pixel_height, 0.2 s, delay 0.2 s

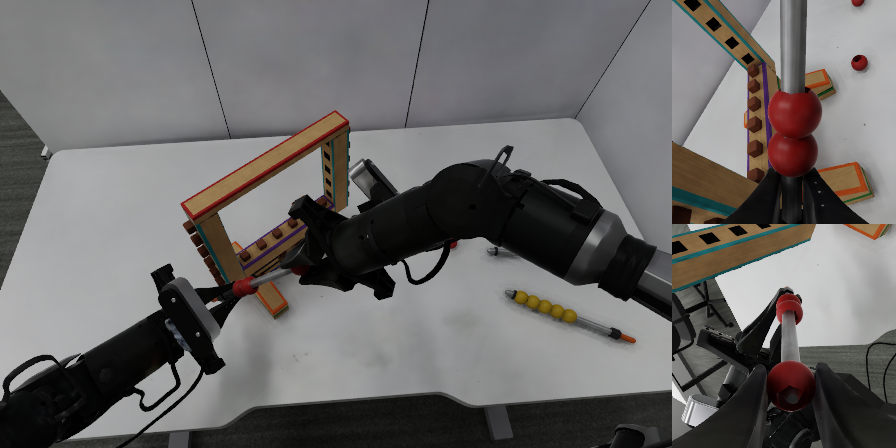R -45 434 224, -71 70 8, 64 69 -35, 23. L -152 538 236, 53 48 70, 45 54 -71, 10. Camera 704, -1 84 54, 100 1 0

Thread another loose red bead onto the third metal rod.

R297267263500500500477 L230293166500500500490
